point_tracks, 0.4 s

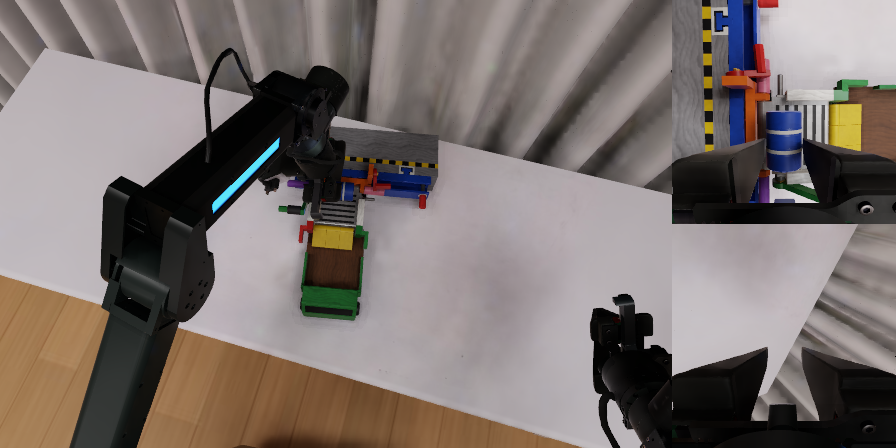R 330 126 558, 17 -36 92, -23 -92 -32, 28. L 0 -61 756, 26 37 89, -10 93 -36, 32. Camera 763, 0 -39 -92
0: (643.8, 392.6, 0.448)
1: (600.1, 340.9, 0.566)
2: (598.4, 308.2, 0.550)
10: (314.1, 151.9, 0.650)
11: (334.2, 202.2, 0.747)
12: (337.3, 174.7, 0.766)

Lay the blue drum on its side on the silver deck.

0: (643.9, 392.5, 0.448)
1: (600.1, 341.1, 0.566)
2: (598.4, 307.9, 0.550)
10: (314.2, 155.3, 0.659)
11: (334.3, 195.8, 0.763)
12: (335.4, 185.3, 0.770)
